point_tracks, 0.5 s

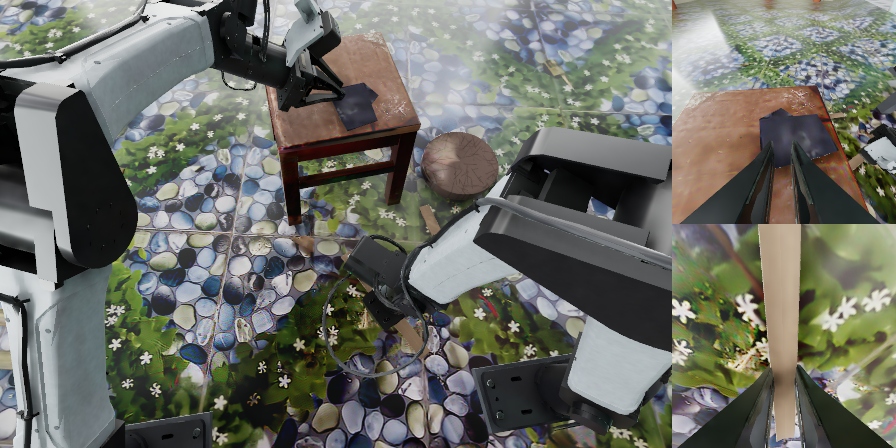R 96 153 646, -6 34 94, 81 -54 25, 24. L -1 -216 532, 85 9 52, 15 90 -41, 20. Camera 677, 2 -40 -92
0: (401.2, 294.3, 0.534)
1: (377.1, 310.2, 0.641)
2: (394.6, 296.5, 0.652)
10: (262.5, 62.1, 0.470)
11: (337.2, 97.4, 0.524)
12: (333.4, 78.9, 0.541)

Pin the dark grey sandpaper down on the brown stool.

0: (413.0, 273.7, 0.470)
1: (382.3, 288.9, 0.579)
2: (391.0, 282.5, 0.586)
10: (263.6, 68.6, 0.480)
11: (336.7, 103.0, 0.534)
12: (333.2, 84.6, 0.550)
